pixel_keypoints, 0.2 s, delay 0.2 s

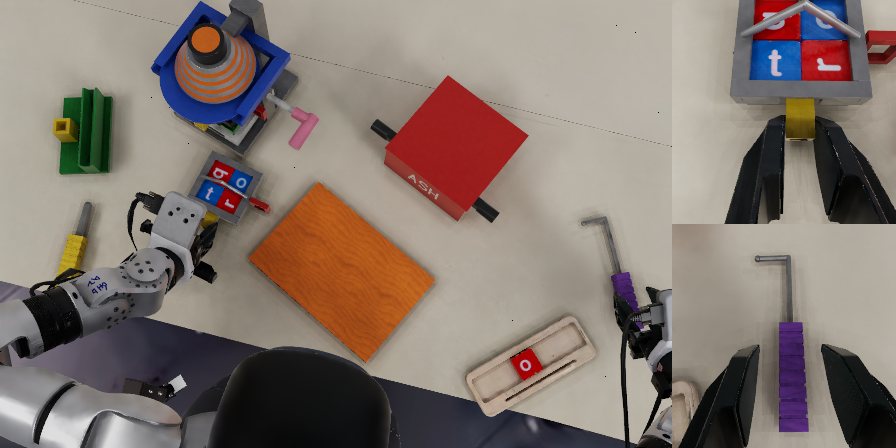R 375 92 874, -14 -62 77, 98 -17 4, 39. L -171 1 921, 31 -46 83, 90 42 -11, 16. Camera 911, 0 -23 -97

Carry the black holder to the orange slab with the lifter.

R847723502775618503824606503 L324571500389514499355489501
